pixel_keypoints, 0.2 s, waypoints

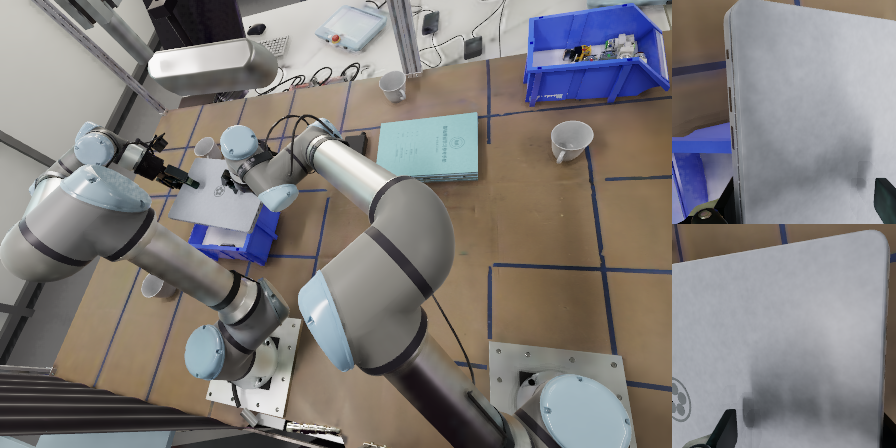R -246 -80 1015, -14 30 94, 94 33 3, 88. L -449 -111 1107, 74 42 52, 60 -8 -79, 88. Camera 927, -34 -41 -84

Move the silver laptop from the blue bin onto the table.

R416421505402440503437457505 L327412505369436508360444501
